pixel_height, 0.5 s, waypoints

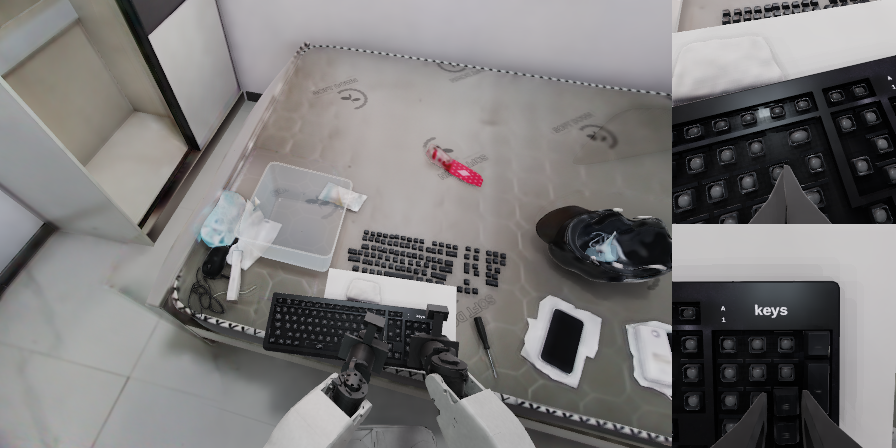R 219 821 190, 8 85 52, 99 -1 -13, 21. L 91 836 216, 30 62 73, 92 0 -38, 0. Base. Camera 970, 1 84 54, 100 -1 0

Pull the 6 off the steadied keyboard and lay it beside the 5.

R425342139500500501501 L370332132500499501500 B500500500
